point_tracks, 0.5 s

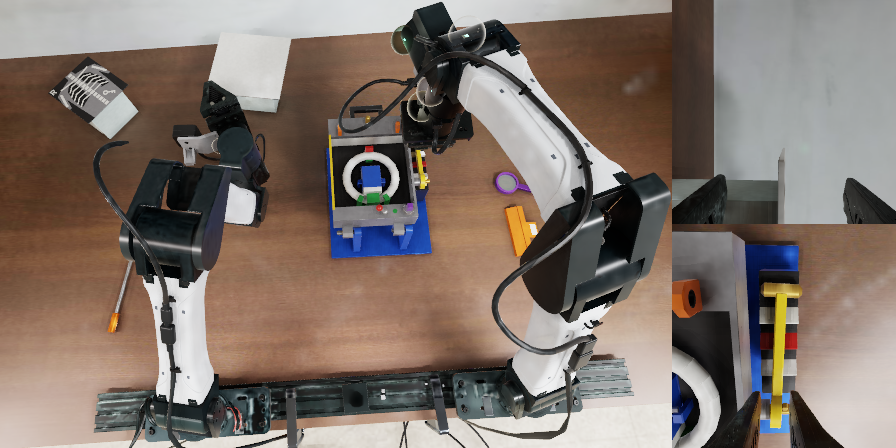R 149 -136 714, 2 21 98, 100 -4 -1, 13. L -229 -241 803, -44 -85 29, -1 -32 -95, 55. Camera 791, -1 -31 -95
0: (441.0, 108.3, 0.596)
1: (415.3, 142.9, 0.714)
2: (435.2, 142.1, 0.714)
10: (238.2, 146.8, 0.768)
11: (208.5, 83.3, 0.767)
12: (219.8, 107.5, 0.838)

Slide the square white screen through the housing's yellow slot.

0: (441.0, 108.4, 0.596)
1: (415.6, 142.9, 0.714)
2: (435.0, 142.1, 0.713)
10: (237.0, 142.7, 0.771)
11: (208.5, 78.6, 0.769)
12: (219.9, 103.4, 0.842)
